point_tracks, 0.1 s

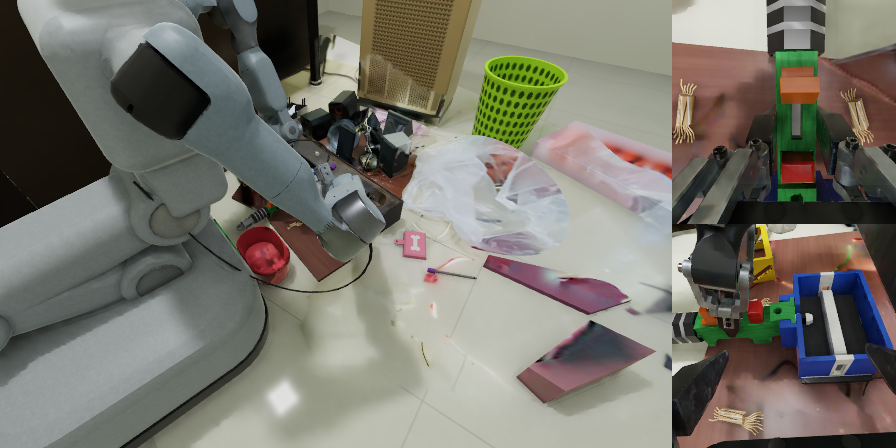R -129 -106 1185, -54 -3 84, 73 -50 46, 101. L -228 -73 1226, -19 78 60, -68 -55 49, 26. Camera 893, 0 -68 -74
0: (317.0, 193.2, 1.085)
1: (287.6, 202.7, 1.158)
2: (313.5, 187.5, 1.213)
10: (278.5, 177.4, 1.154)
11: (272.2, 201.7, 1.237)
12: (279.3, 208.0, 1.215)

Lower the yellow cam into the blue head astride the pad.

0: (319.6, 194.6, 1.092)
1: (289.8, 203.2, 1.164)
2: (315.4, 187.9, 1.219)
10: (278.5, 177.4, 1.154)
11: (274.2, 203.5, 1.231)
12: (277.3, 206.2, 1.221)
